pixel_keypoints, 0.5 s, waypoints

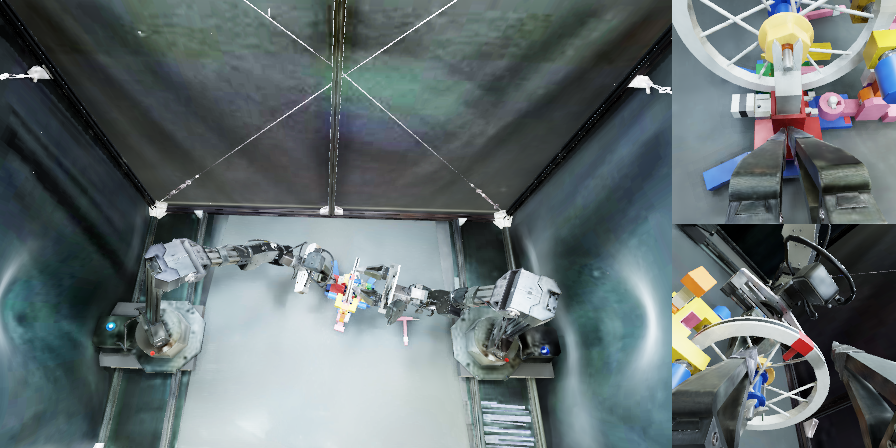R 58 155 1138, -97 -24 10, 16 -87 -47, 55. L -9 172 1246, 81 43 39, -26 87 -41, 0. Camera 1269, 3 -43 -90

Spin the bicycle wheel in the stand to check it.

R562592497517593495523556495
